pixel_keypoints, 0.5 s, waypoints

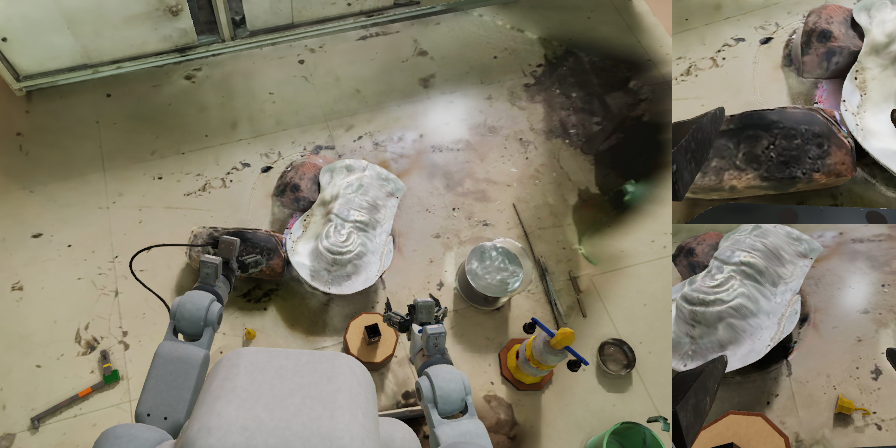R 171 170 1297, -10 -50 86, 99 -7 8, 101. L -226 43 1355, 18 -47 86, 98 19 -10, 101. Camera 1476, 2 -45 -89

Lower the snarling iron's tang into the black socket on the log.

R605678509570641510599628511 L388593506412549512379552501
